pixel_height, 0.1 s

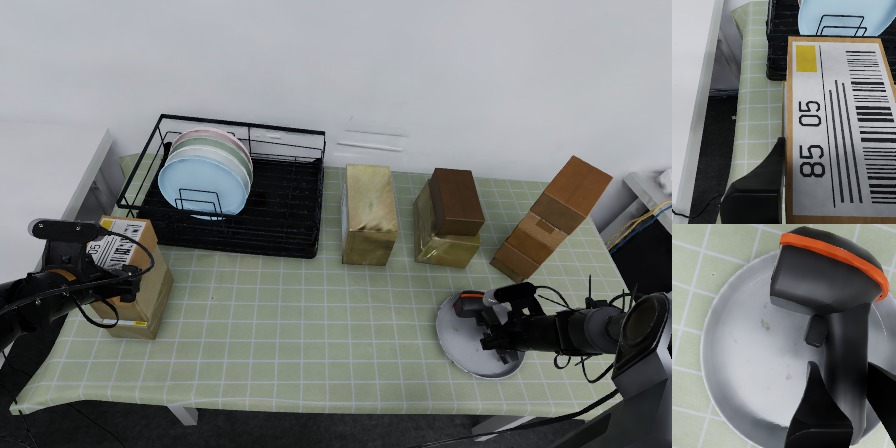R 401 726 311, -8 94 34, 96 -3 29, 39. L -299 588 326, 2 77 64, 100 1 -3, 78. Camera 765, 8 79 61, 99 -11 0

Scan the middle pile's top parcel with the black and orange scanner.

R493337032499500504461 L110274173502499500459
